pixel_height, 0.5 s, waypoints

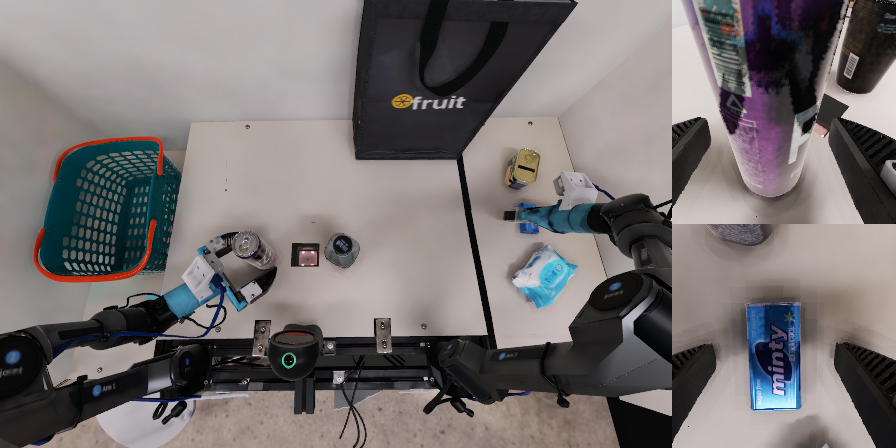R 493 647 215, 4 95 32, 99 0 -11, 93. L -183 613 118, 72 36 59, 64 -2 -77, 93. Camera 812, 0 95 30, 100 0 0

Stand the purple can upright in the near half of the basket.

R536217186500500500501 L256253219500500500500
